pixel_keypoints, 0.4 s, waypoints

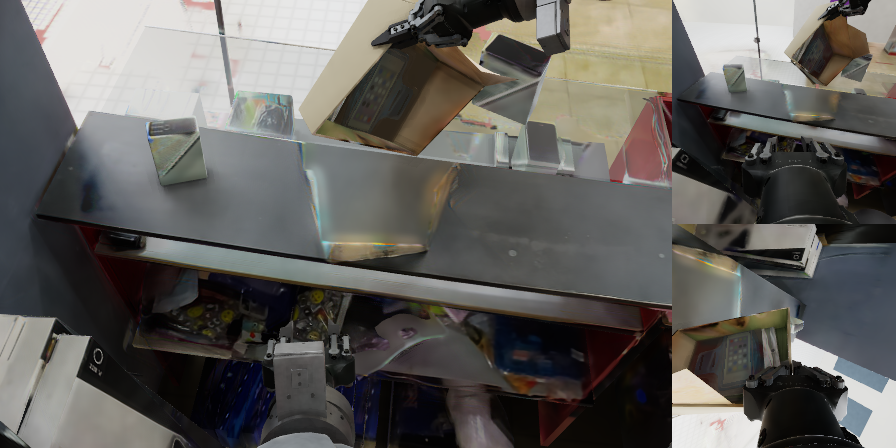R 58 -241 840, -83 18 53, -56 -27 -78, 6. L -30 117 726, -2 -29 96, 100 -5 1, 42. Camera 830, 0 -58 -81

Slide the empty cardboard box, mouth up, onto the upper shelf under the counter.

R592245531521288533513289538 L473732500499648500450652500
